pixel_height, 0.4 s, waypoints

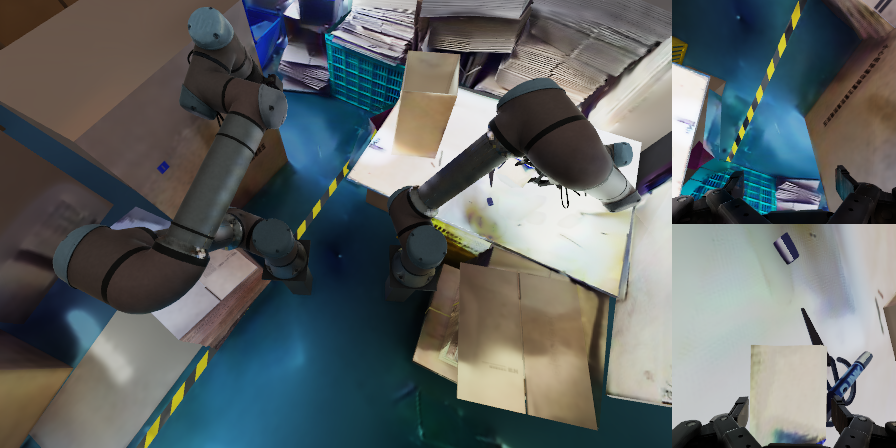R 710 973 674, -42 82 39, -59 -57 57, 81. L -243 602 713, 5 89 46, -100 2 8, 87. Camera 1019, -3 90 42, 100 4 0

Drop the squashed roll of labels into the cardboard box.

R515173026501500500476
